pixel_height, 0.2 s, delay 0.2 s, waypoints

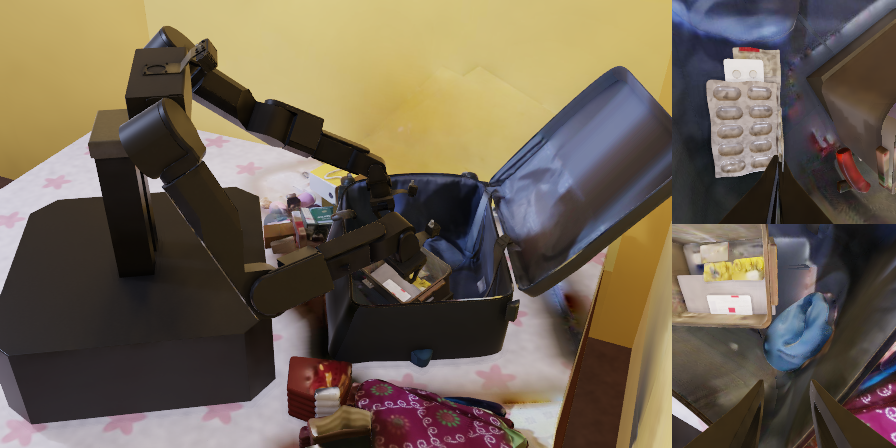R 166 1069 1354, 20 94 28, 57 12 -81, 35. L 146 1199 1751, 20 94 -28, -4 -28 -96, 0. Camera 1318, 0 56 83, 100 0 0

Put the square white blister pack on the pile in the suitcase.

R407274249502499500501 L387226110501498501499
